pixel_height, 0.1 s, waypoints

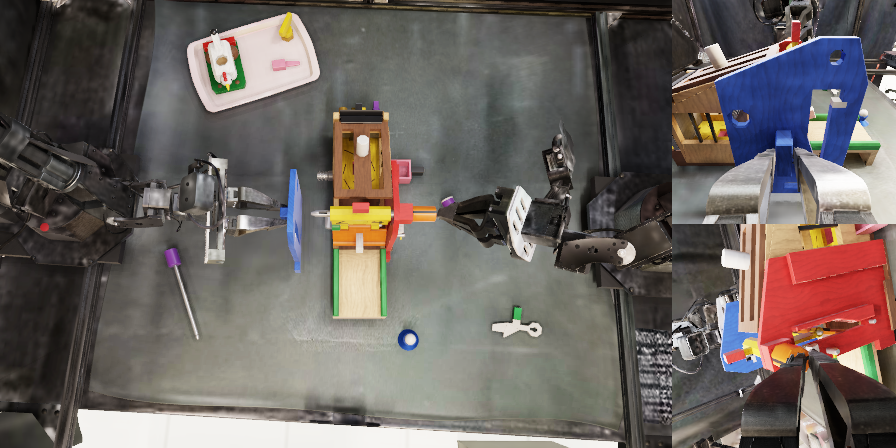R 151 697 194, -79 50 36, 45 87 -22, 0. L -84 757 209, 97 26 -1, -1 0 -100, 14. Camera 863, 0 97 25, 100 0 0

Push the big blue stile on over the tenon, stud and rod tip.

R448212167501499499500 L285211100501500499486
